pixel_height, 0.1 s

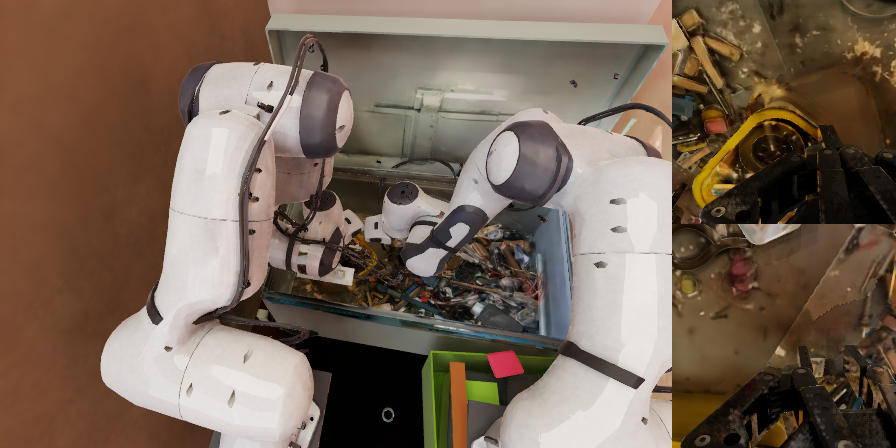R 78 1042 497, 0 100 -1, 64 0 -77, 31. L -93 993 459, 0 100 0, -98 0 19, 0. Camera 1076, -8 85 52, 100 9 0

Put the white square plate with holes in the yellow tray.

R394262032500500500499 L337269079
